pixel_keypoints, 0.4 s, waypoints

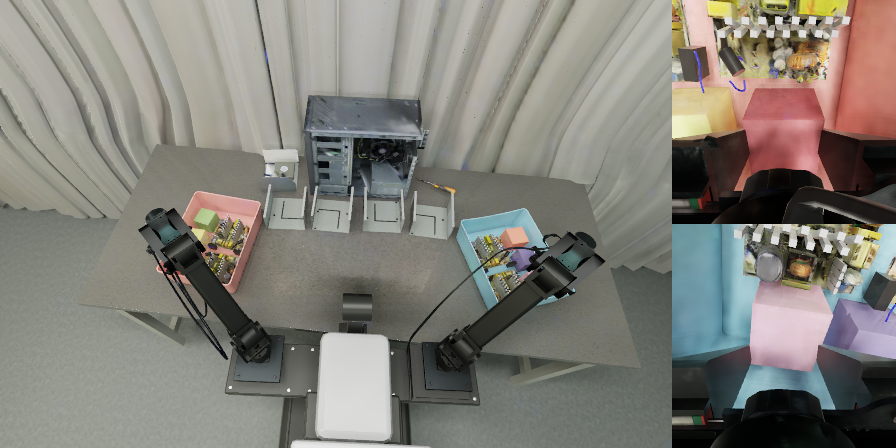R 672 174 1153, 18 43 89, -39 -79 46, 55. L -507 119 1197, -12 49 86, -21 84 -51, 53. Camera 1146, 0 -51 -86

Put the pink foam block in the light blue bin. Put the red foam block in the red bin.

R720561499711586506703572490 L341529500350558509354545492
